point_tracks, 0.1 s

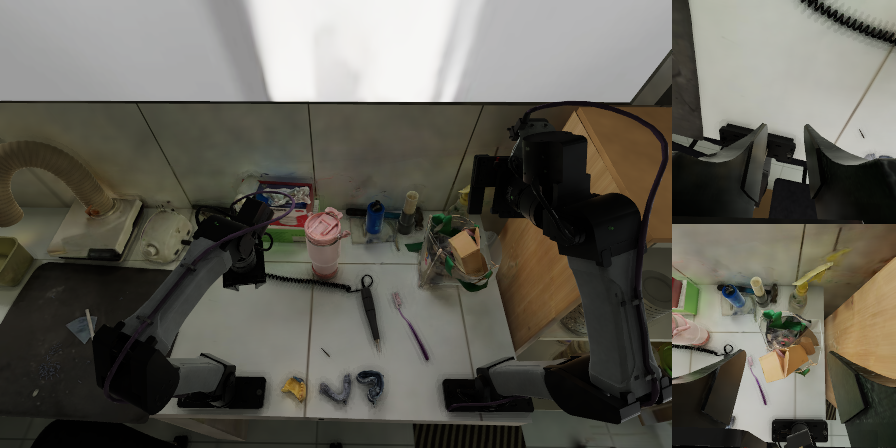R 298 -54 681, 2 -37 93, 100 0 -3, 87. L -209 140 856, -15 33 93, 98 -8 19, 38. Camera 956, -1 -57 -82
0: (525.5, 217.7, 0.570)
1: (467.1, 194.8, 0.682)
2: (525.2, 194.8, 0.680)
10: (242.2, 273.7, 0.745)
11: (259.2, 282.6, 0.862)
12: (233.8, 285.3, 0.851)

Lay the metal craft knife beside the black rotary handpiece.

0: (525.5, 217.7, 0.569)
1: (467.1, 194.8, 0.682)
2: (525.3, 194.7, 0.679)
10: (205.6, 276.3, 0.746)
11: (229.6, 286.9, 0.862)
12: (204.0, 288.9, 0.854)
